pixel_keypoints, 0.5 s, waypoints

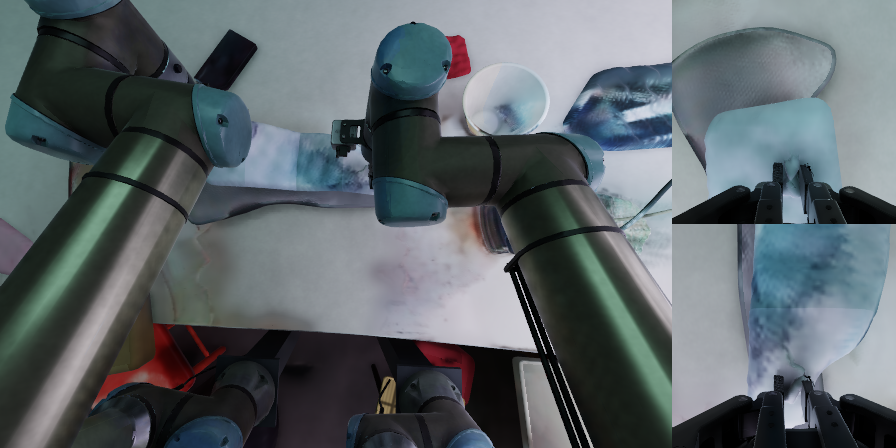R 84 -119 561, 2 12 99, 7 -99 12, 16. L -253 -188 548, 2 12 99, 6 -99 12, 16. Camera 692, -2 -12 -99

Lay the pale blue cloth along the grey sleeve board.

R531418592525450575525437572 L346369586378399566377411570
